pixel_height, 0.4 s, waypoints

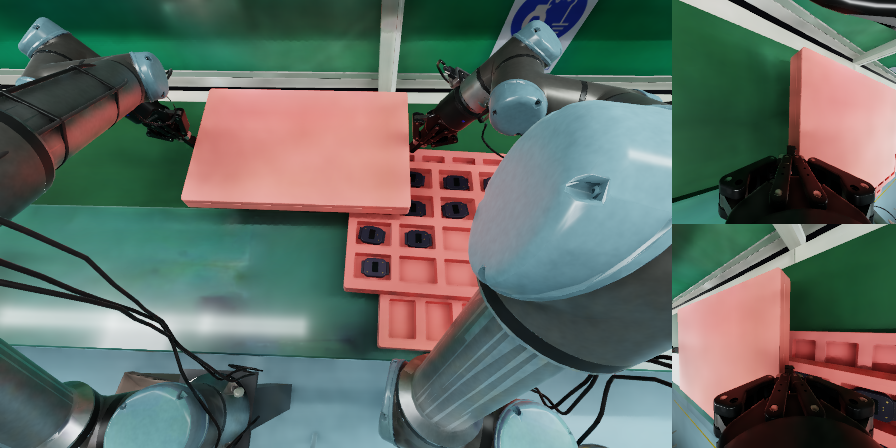R 169 622 497, -49 87 3, 87 49 -5, 0. L -370 622 523, 49 87 -2, 87 -49 -4, 0. Camera 754, -2 90 43, 100 3 0

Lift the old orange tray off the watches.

R397141131500500501501 L182136132500500499501
